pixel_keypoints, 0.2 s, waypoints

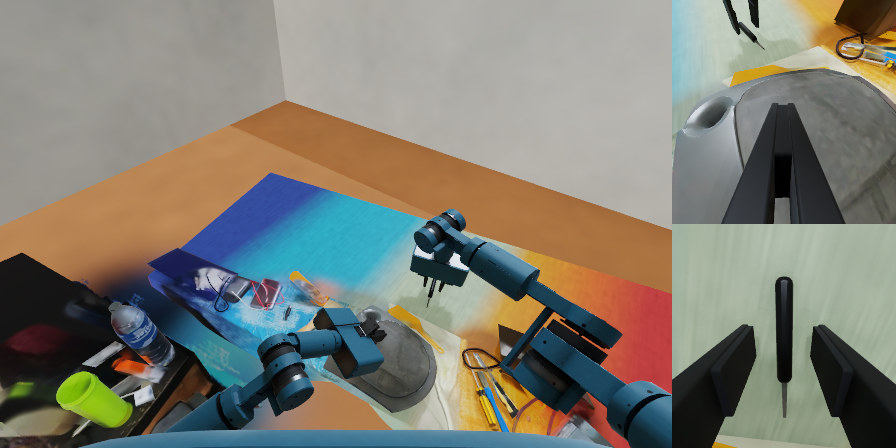R 285 176 935, 9 61 78, 91 27 -32, 36. L 101 260 744, 69 17 70, 50 59 -63, 0. Base. Camera 800, -2 -73 -68

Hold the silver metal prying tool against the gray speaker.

R602561509588589506604596509 L509673500 B500500500
